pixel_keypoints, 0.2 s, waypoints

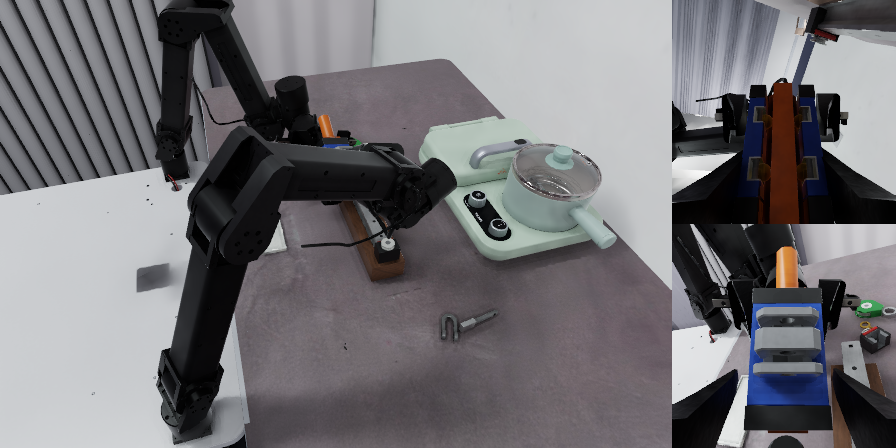R 12 -86 824, -50 -36 79, 86 -10 50, 70. L -3 -119 845, 45 58 -68, 86 -10 49, 52. Camera 687, -1 -70 -71

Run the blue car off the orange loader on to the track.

R545458502486430505526427501 L472361500512404496484405504
